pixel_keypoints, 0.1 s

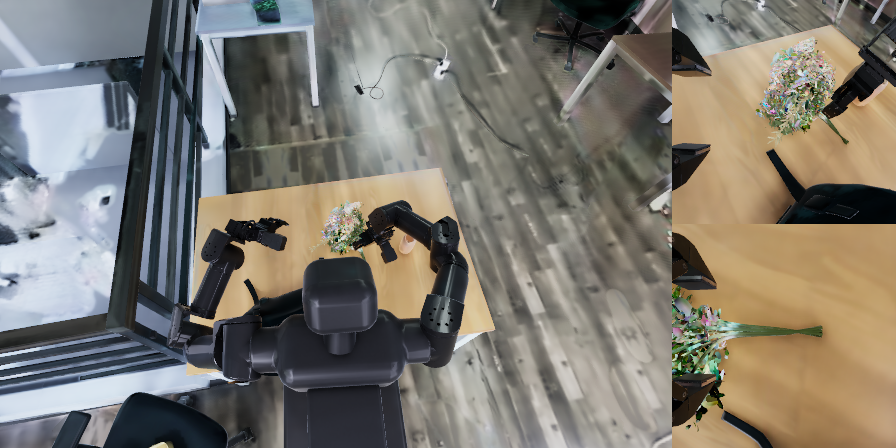R 111 88 1525, -30 38 88, -85 31 -42, 75. L -195 33 1333, 50 6 86, -30 95 11, 59. Camera 1469, -1 -48 -88

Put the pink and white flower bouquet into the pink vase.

R535518510532529506518537513 L425511500444530500450496500
